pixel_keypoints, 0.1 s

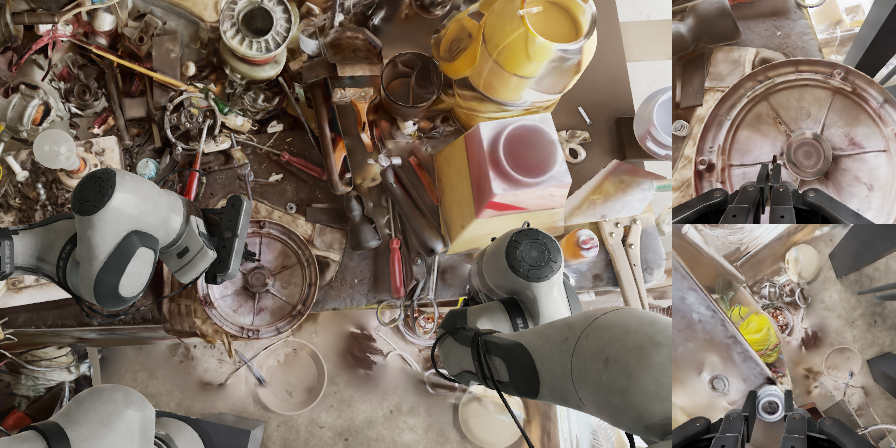R 240 110 1197, 0 21 98, -56 81 -17, 26. L -150 54 1184, 45 27 85, -18 96 -21, 7. Camera 1212, 0 -21 -98

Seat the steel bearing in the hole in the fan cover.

R655582500643590498636604502 L370517510412551510415534509
